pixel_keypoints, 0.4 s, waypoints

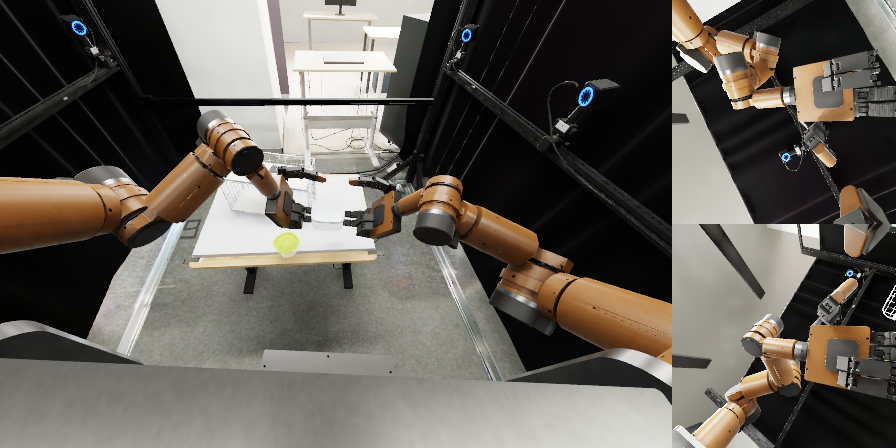R 37 -86 752, -89 -42 -15, 44 -73 -52, 150, tips -95 -46 167, -186 -206 106, -164 -228 95, -37 -90 43, -19 -109 36. L -49 -94 753, 98 -17 9, 9 81 58, 151, tips -94 46 167, -187 207 103, -164 232 95, -37 90 43, -18 109 35. Base. Head 0 50. Camera 835, 3 -64 -77

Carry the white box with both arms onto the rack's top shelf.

R538479436494483443519418433t501500500i500500500m500500500r500500499l500500500 L440455444481482444475408436t500500500i500500499m500500500r500500500l500500500 B500500500
